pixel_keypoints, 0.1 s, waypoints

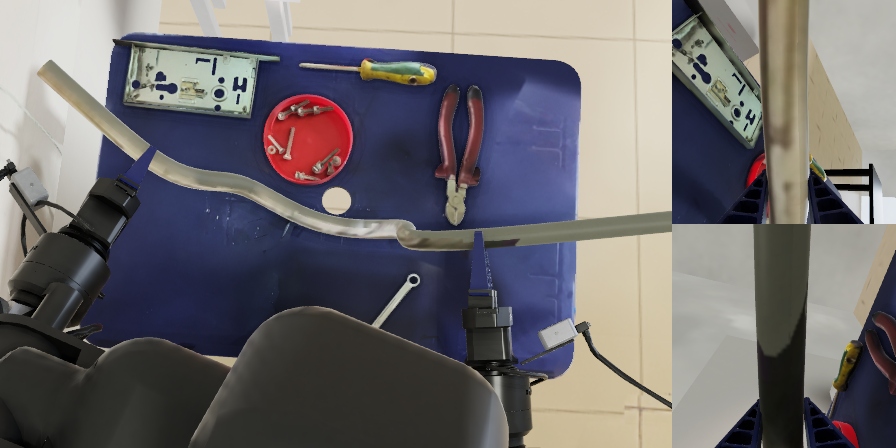R 179 19 1012, 1 -100 10, 25 10 96, 27. L -235 -83 1013, 33 -78 52, 45 -35 -82, 26. Camera 1147, 0 -16 -99

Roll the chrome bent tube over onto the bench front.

R643670503642524517643526491 L266516502314397515311408493
